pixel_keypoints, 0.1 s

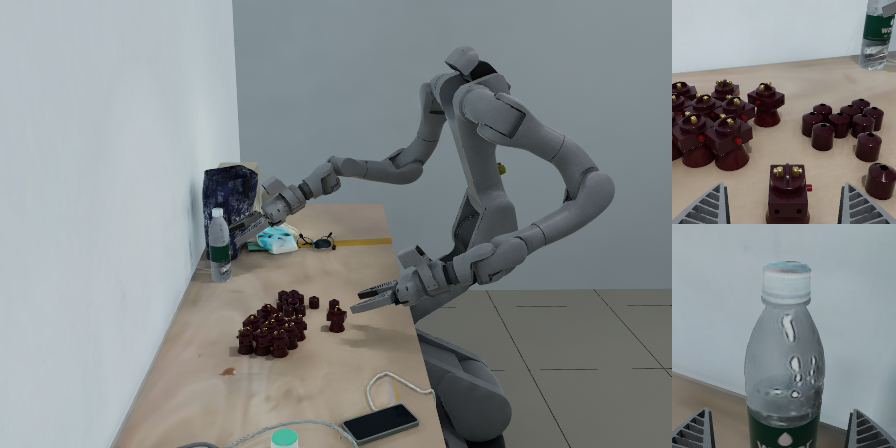R -306 34 1987, -82 53 -20, -41 -32 85, 86. L 61 199 1681, -87 32 37, 26 -33 91, 71. Camera 853, 0 -94 -34

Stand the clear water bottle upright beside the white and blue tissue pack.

R421492495392531497383515493 L566596500528605498520626502
